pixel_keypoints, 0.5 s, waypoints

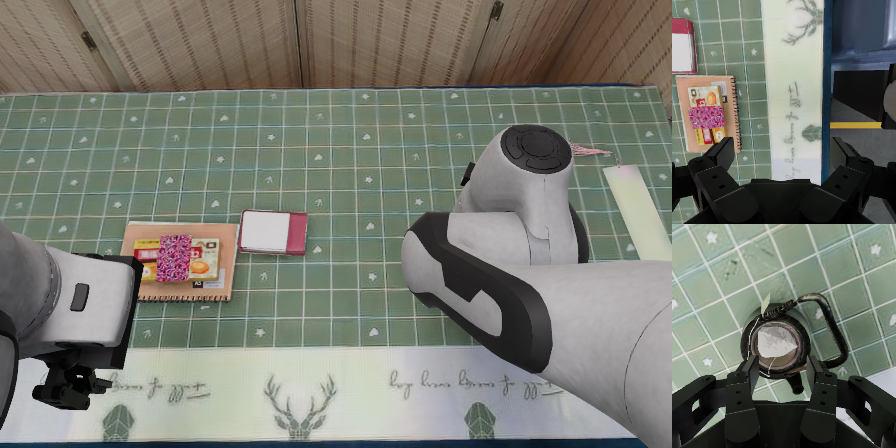R 193 60 782, -1 41 91, 92 37 -16, 44. L -249 128 542, 1 40 92, -3 92 -40, 85. Camera 853, -1 -40 -91

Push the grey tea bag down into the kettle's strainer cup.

R640507502600541502638563502
